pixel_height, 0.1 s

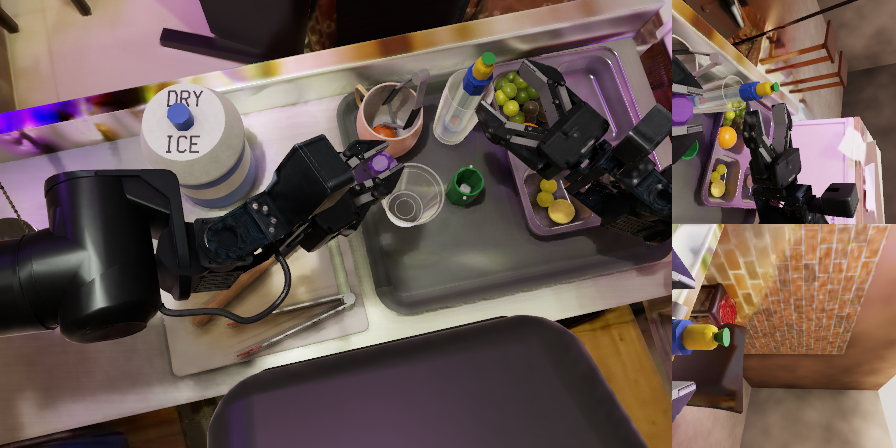R 203 612 306, -70 0 71, 71 0 70, 69. L 48 555 191, 73 42 55, 56 10 -82, 22. Camera 821, 0 98 22, 100 0 0

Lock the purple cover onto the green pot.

R504088209500500500501 L381164266500500500483
